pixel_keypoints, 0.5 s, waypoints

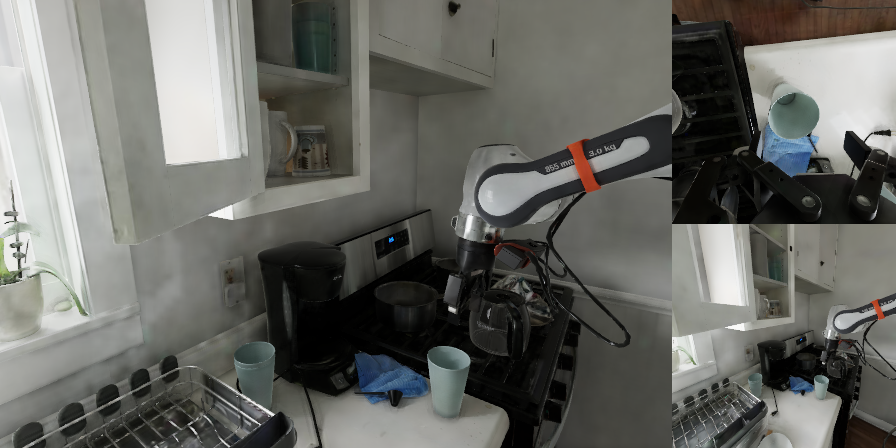R 263 192 742, -9 97 22, -71 9 -70, 88. Camera 584, -2 -98 -22

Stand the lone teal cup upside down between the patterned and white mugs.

R661566508662659447620641504
